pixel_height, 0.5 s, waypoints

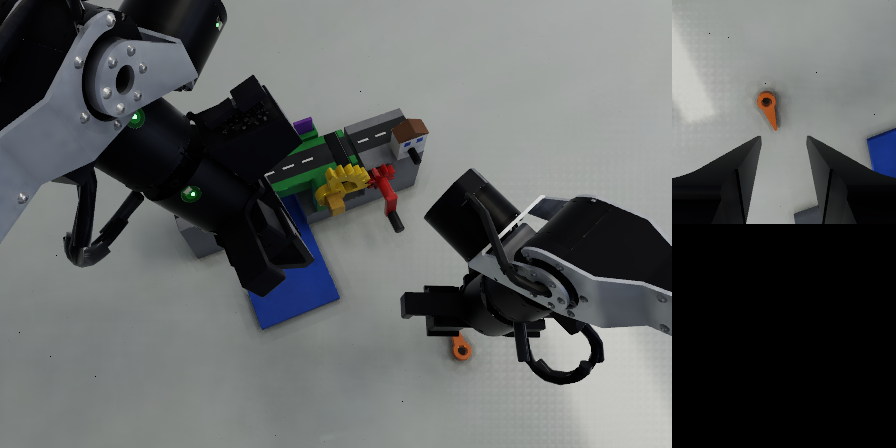R 136 562 141, -10 99 5, -99 -10 -1, 41. L -34 401 167, 53 85 -8, -39 32 86, 28. Camera 636, 0 91 42, 100 0 0

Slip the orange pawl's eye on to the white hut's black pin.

R470343050495501490501 L296246234500500500500
